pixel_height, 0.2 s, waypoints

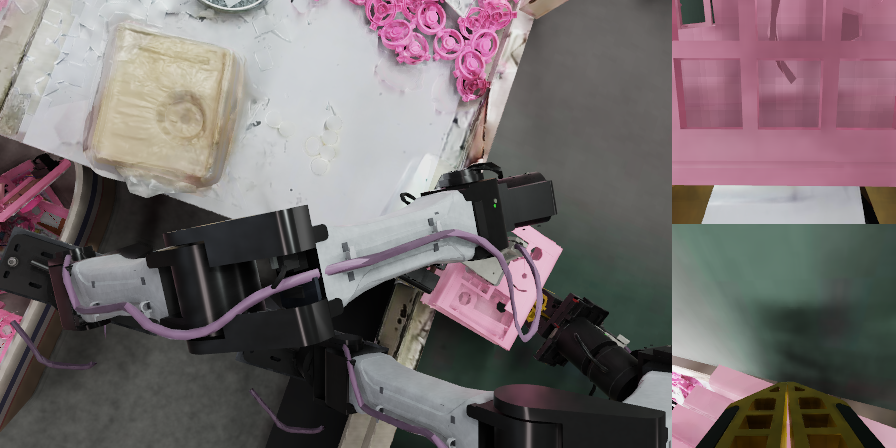R 475 698 -114, -14 88 45, -45 34 -83, 0. L 317 702 -23, 27 94 -19, -50 -4 -86, 94. Camera 764, 25 97 0, 97 -25 0

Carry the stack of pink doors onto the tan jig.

R475258078507504518500 L445218117495507479500
